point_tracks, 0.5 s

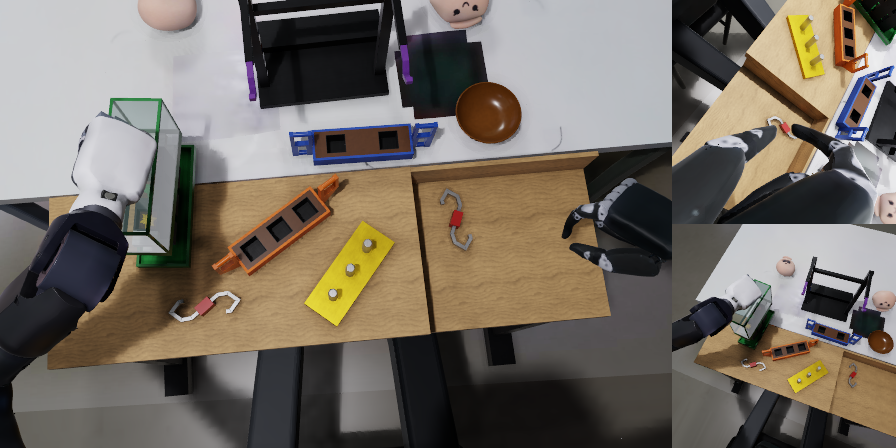R 286 22 799, -61 21 77, -56 -80 -22, 12, tips -3 100 166, -4 132 182, -15 93 120, -33 96 122, -55 97 120. L -264 -80 814, -42 -1 91, 43 -88 19, 24, tips -1 110 158, 0 159 167, 8 104 106, 27 105 107, 46 109 109. Camera 1014, 0 -23 -97
0: (665.8, 220.5, 0.707)
1: (575.1, 252.1, 0.803)
2: (562.4, 231.2, 0.796)
3: (-0.003, 0.100, 0.166)
4: (-0.004, 0.132, 0.182)
5: (-0.015, 0.093, 0.120)
6: (-0.033, 0.096, 0.122)
7: (-0.055, 0.097, 0.120)
10: (139.3, 151.4, 0.705)
11: (134.2, 144.9, 0.819)
12: (116.7, 175.6, 0.810)
13: (-0.001, 0.110, 0.158)
14: (0.000, 0.159, 0.167)
15: (0.008, 0.104, 0.106)
16: (0.027, 0.105, 0.107)
17: (0.046, 0.109, 0.109)

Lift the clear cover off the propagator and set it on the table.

0: (665.7, 220.4, 0.707)
1: (576.1, 253.9, 0.804)
2: (561.2, 229.4, 0.795)
10: (85.7, 106.7, 0.697)
11: (79.9, 113.8, 0.806)
12: (72.8, 128.2, 0.803)
